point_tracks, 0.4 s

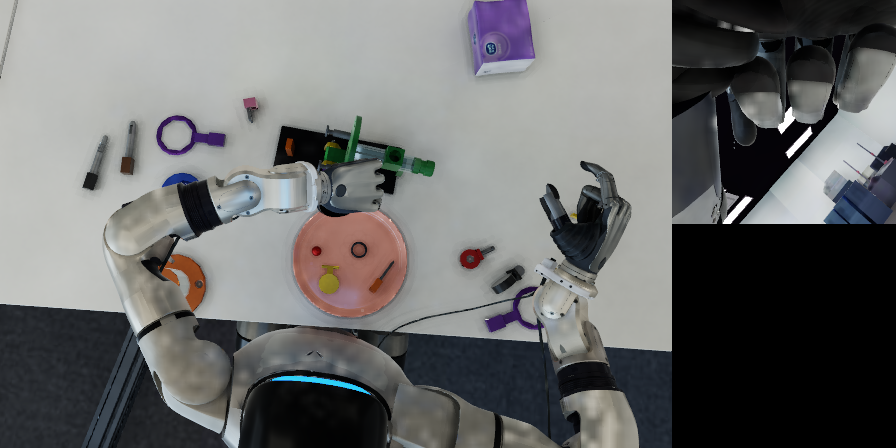R 286 -55 641, -46 -84 31, -69 55 47, 37, tips -14 -72 126, -14 -122 125, -1 -82 78, 13 -84 74, 29 -88 66. L 27 -46 778, 2 13 99, 100 -1 -2, 18, tips 22 75 132, 19 105 130, 20 80 83, 32 82 74, 44 86 63. Camera 899, 0 -12 -99
0: (630.9, 263.3, 0.604)
1: (590.7, 165.2, 0.628)
2: (548.7, 192.8, 0.655)
3: (-0.014, -0.072, 0.126)
4: (-0.014, -0.122, 0.125)
5: (-0.001, -0.082, 0.078)
6: (0.013, -0.084, 0.074)
7: (0.029, -0.088, 0.066)
10: (355.6, 174.9, 0.659)
11: (366.8, 193.0, 0.778)
12: (341.5, 193.3, 0.779)
13: (0.022, 0.075, 0.132)
14: (0.019, 0.105, 0.130)
15: (0.020, 0.080, 0.083)
16: (0.032, 0.082, 0.074)
17: (0.044, 0.086, 0.063)

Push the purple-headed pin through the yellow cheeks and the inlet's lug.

0: (630.9, 263.3, 0.604)
1: (591.8, 164.4, 0.627)
2: (547.6, 193.5, 0.655)
3: (-0.014, -0.073, 0.126)
6: (0.013, -0.084, 0.073)
10: (347.9, 183.5, 0.692)
11: (372.3, 216.8, 0.801)
12: (337.6, 222.7, 0.803)
13: (0.020, 0.069, 0.134)
14: (0.019, 0.111, 0.132)
